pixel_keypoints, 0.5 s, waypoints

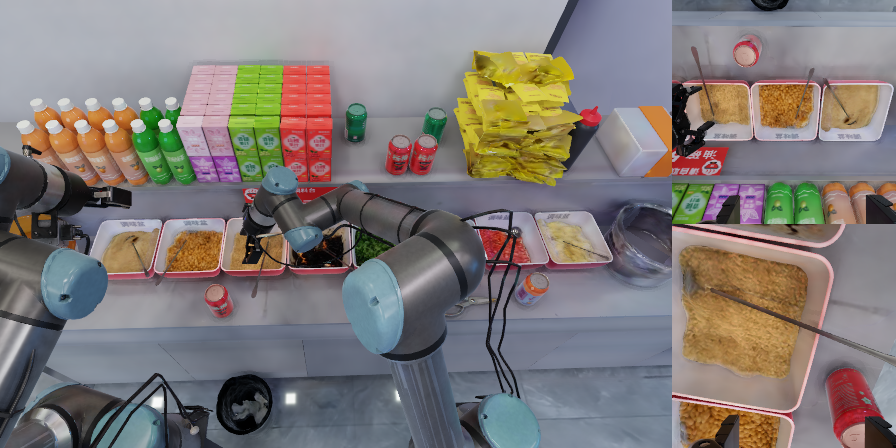R -256 69 1136, -44 55 72, 19 83 -52, 87. L -444 -39 778, -3 9 100, -100 3 -3, 88. Camera 1170, 2 -57 -82

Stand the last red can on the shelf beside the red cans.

R390567502374572496375627488
